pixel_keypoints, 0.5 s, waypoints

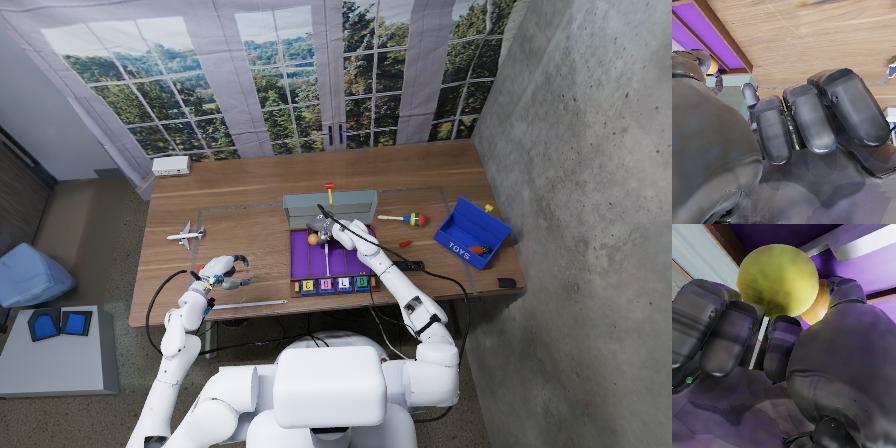R -75 55 1491, -1 50 87, 39 80 -46, 33, tips -45 -147 241, -44 -190 242, -15 -141 140, 8 -146 132, 23 -149 128. L -293 160 1253, 40 33 86, -35 -81 47, 40, tips -65 136 233, -64 183 233, -27 144 136, -6 144 133, 13 147 129. Camera 1353, 0 -51 -86

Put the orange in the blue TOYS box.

R480495487481516483483521493i500501500 L388560500410559502414587498t500501500i500500500
